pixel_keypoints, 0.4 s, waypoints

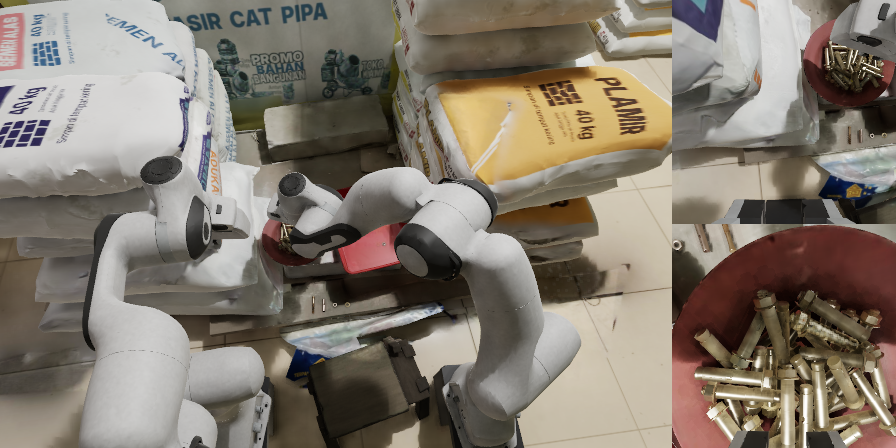R -100 8 1274, 2 37 93, -96 -25 12, 17. L -286 36 942, 2 45 89, 100 -2 -1, 17. Camera 1302, -2 -50 -87

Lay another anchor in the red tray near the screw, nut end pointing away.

R468489520476512519462507518 L358487500384523500366524500
